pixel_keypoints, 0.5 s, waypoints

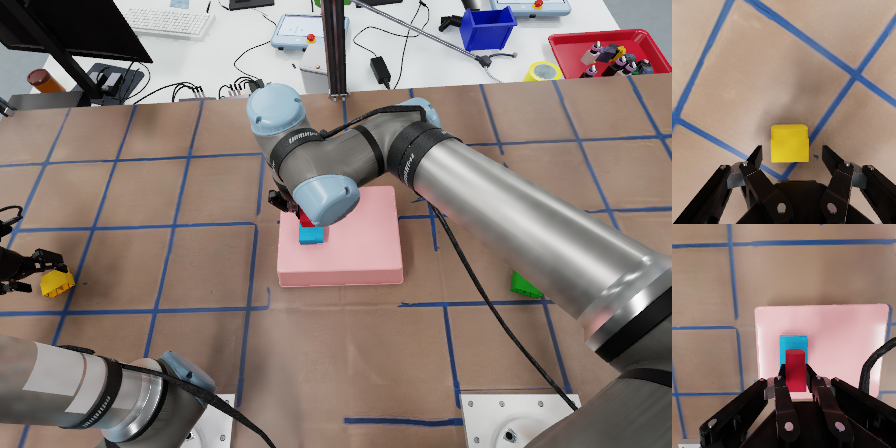R -64 -24 702, 5 41 91, 100 -3 -4, 30. L -745 144 817, 5 41 91, 84 -51 18, 88. Camera 802, -5 -41 -91

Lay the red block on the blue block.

R465453540469493533477493534 L178568526235576518209597526
